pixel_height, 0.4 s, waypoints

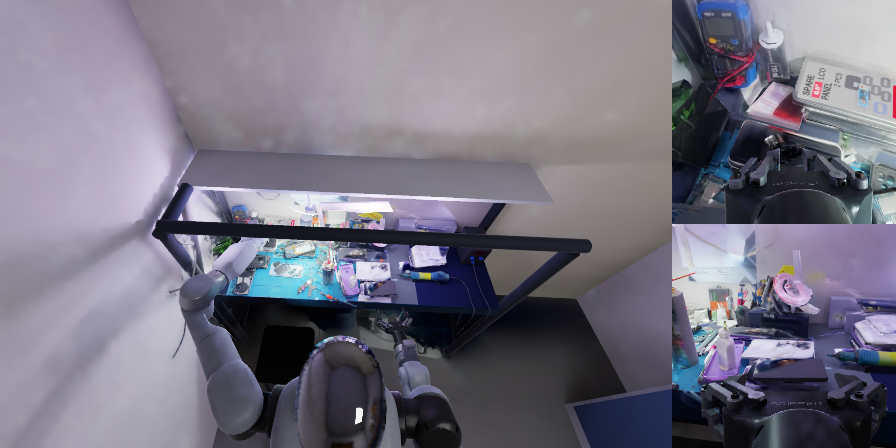R 254 1130 469, -10 29 95, 99 0 10, 102. L -362 1170 846, -13 81 57, 97 -1 24, 27. Camera 1239, 2 77 64, 100 -2 0

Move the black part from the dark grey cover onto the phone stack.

L263241055500500500489
